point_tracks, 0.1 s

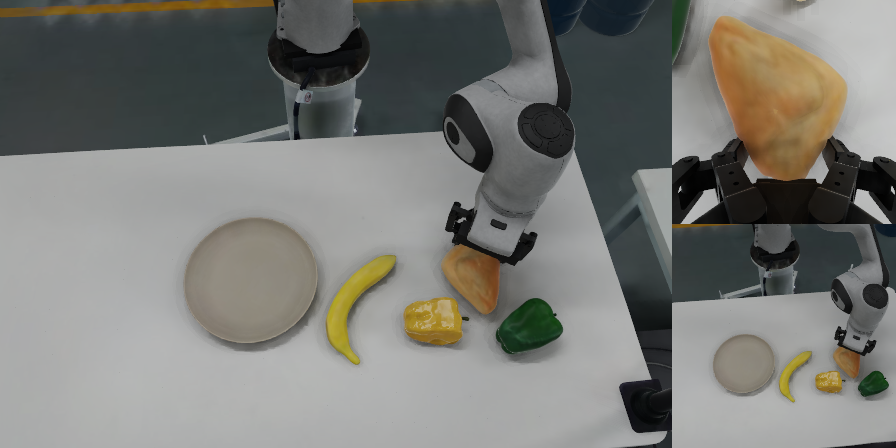R 245 42 918, 0 47 88, -90 -38 20, 65. Camera 859, 1 -47 -88
0: (498.6, 214.4, 0.812)
1: (503.6, 258.3, 0.909)
2: (455.9, 238.7, 0.926)

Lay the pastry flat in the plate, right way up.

0: (508.6, 189.2, 0.744)
1: (500.7, 234.3, 0.846)
2: (473.3, 223.2, 0.855)
